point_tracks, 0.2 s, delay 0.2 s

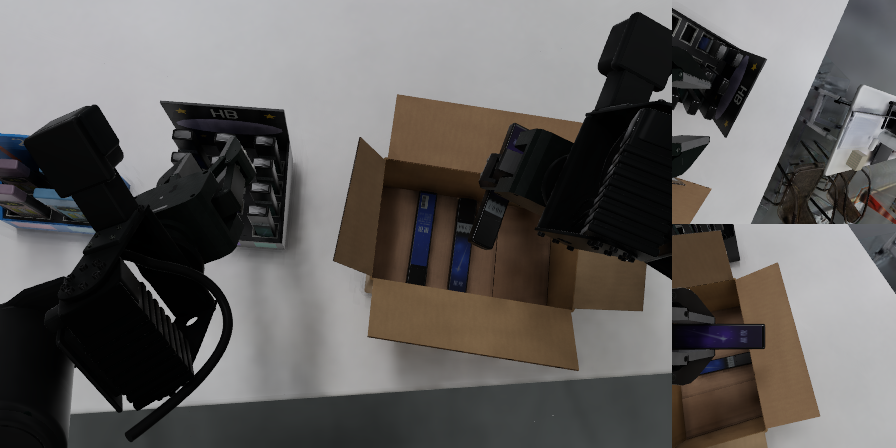R 162 -40 626, -16 -6 99, 90 41 17, 22. L -110 -55 596, 12 -56 82, 90 -28 -33, 41. Camera 803, 0 -24 -97
0: (571.5, 181.6, 0.508)
1: (487.8, 172.6, 0.623)
2: (526.1, 191.2, 0.630)
10: (171.1, 241.4, 0.498)
11: (243.1, 152.8, 0.586)
12: (186.1, 174.0, 0.606)

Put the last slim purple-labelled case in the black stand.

0: (538.9, 167.6, 0.510)
1: (453.2, 142.7, 0.617)
2: (474.3, 162.2, 0.628)
10: (179.4, 229.1, 0.493)
11: (250.5, 130.4, 0.572)
12: (202.8, 165.2, 0.602)
